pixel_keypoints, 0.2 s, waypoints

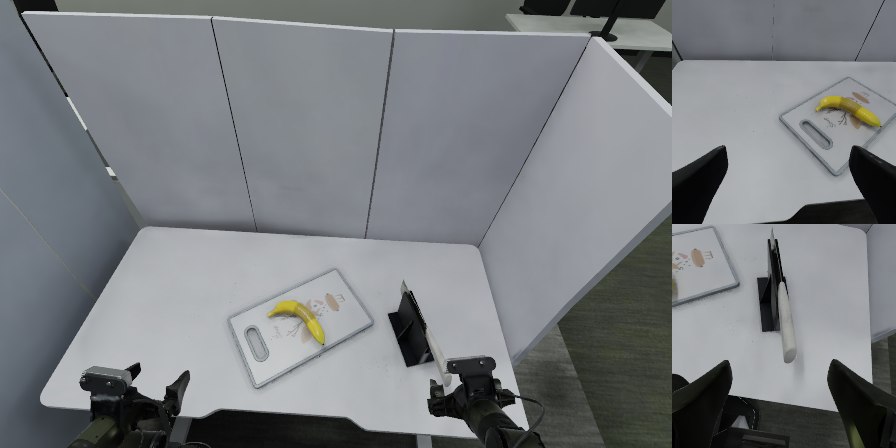R 233 311 676, -1 3 100, 99 -12 2, 78. L -335 286 660, 16 -28 95, 99 8 -15, 100. Camera 929, 2 -67 -74

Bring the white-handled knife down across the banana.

R639734566594717549633706555
